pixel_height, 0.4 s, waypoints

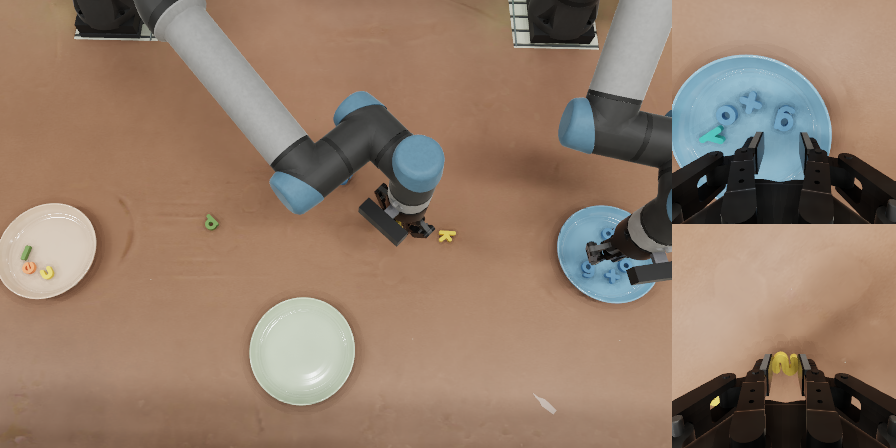R 112 1007 342, 0 100 0, -71 0 70, 23. L 485 969 262, 0 100 0, -99 0 -13, 33. Camera 1055, -1 95 32, 100 2 0

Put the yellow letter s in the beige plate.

R400223052500501500477 L606256087499501500501
